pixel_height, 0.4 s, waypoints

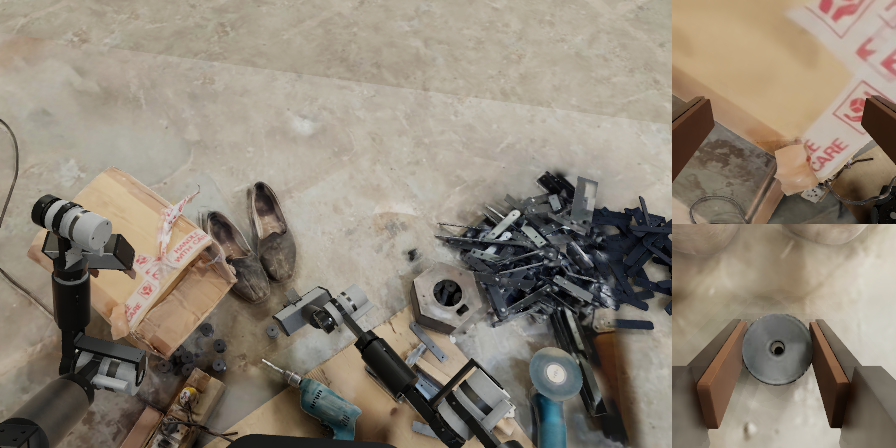R -103 1419 481, -31 85 43, 82 0 58, 30. L -466 1110 443, 2 100 2, 100 -2 -5, 74. Camera 1445, 1 89 45, 100 -1 0

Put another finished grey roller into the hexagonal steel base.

R292301044500500500491
